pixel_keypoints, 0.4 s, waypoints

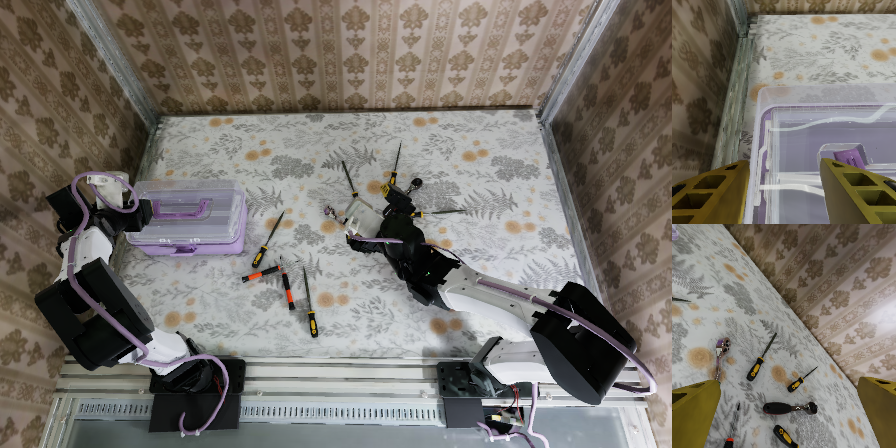R 72 -34 895, -34 -61 72, 59 -73 -34, 93. L -467 -43 980, 4 -37 93, 100 -2 -5, 45. Camera 954, -5 -49 -87

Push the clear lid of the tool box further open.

R532537488494506488517444467 L268465477309457488288457487
